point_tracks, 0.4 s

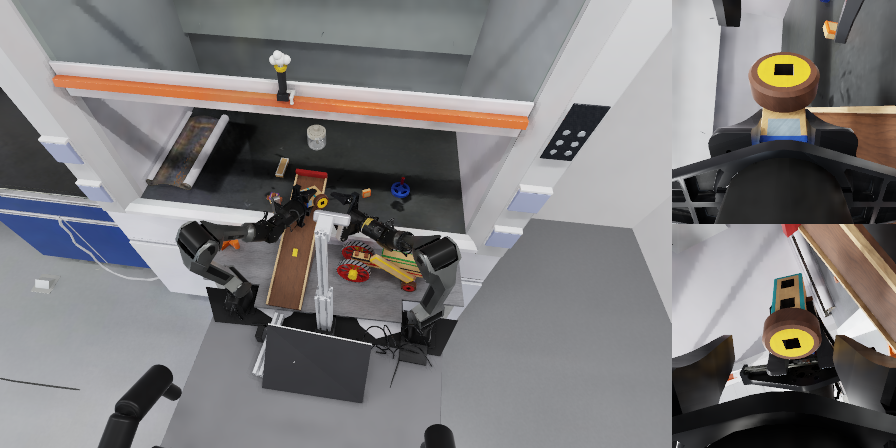R -11 -62 1219, -78 -48 40, -21 81 55, 74. L -80 -95 1260, 59 -54 60, 2 75 66, 31. Camera 1108, 1 -58 -82
0: (362.0, 222.5, 1.172)
1: (335.6, 193.1, 1.193)
2: (329.7, 216.9, 1.245)
10: (289.3, 214.5, 1.188)
11: (313.1, 202.1, 1.277)
12: (312.2, 190.0, 1.243)

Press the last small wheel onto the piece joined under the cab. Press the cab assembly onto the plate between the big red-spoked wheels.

0: (377.6, 220.2, 1.158)
1: (353.8, 187.8, 1.178)
2: (345.5, 210.7, 1.234)
10: (293.9, 210.8, 1.183)
11: (317.5, 197.5, 1.268)
12: (318.1, 189.5, 1.244)
